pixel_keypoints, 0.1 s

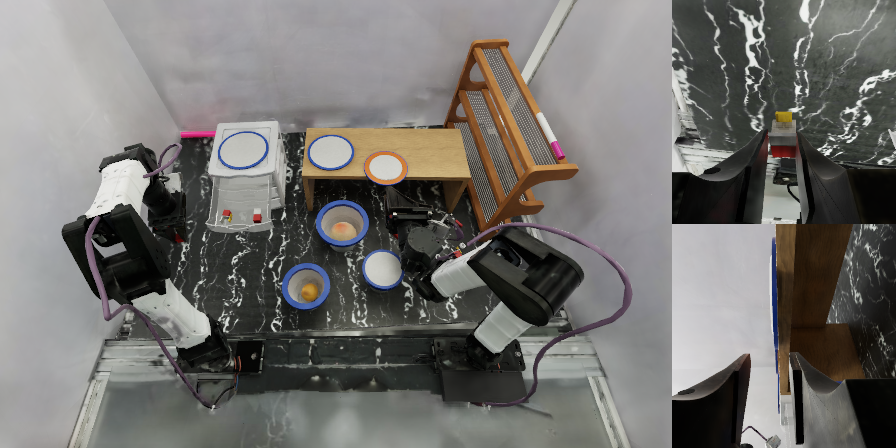R 140 -72 814, 2 -87 50, 1 50 87, 30. L -402 29 840, -1 47 88, 98 -18 10, 18. Camera 846, -2 -51 -86

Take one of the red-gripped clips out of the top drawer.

R559521500557449504554465496 L328505575353532566345534570
